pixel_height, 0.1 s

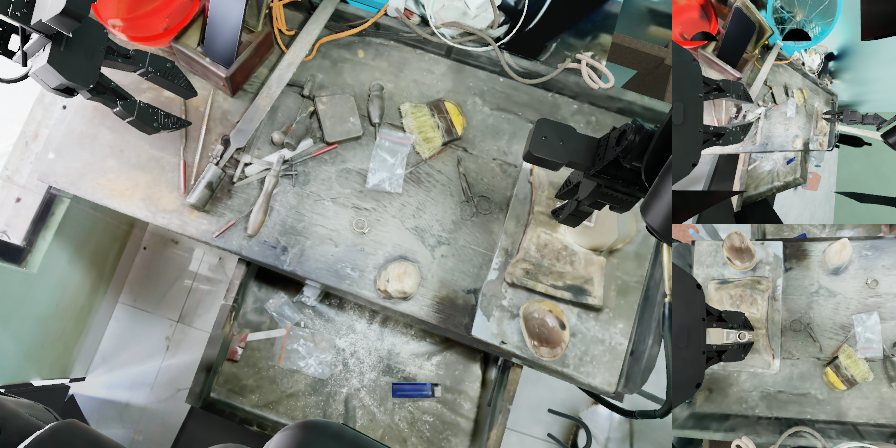R 344 785 214, 0 100 1, 33 -1 95, 21. L -202 655 310, 66 74 -9, -13 0 -99, 37. Camera 828, 0 97 23, 100 0 0

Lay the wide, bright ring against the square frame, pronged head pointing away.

R566205043499500500489 L182108173500500500501
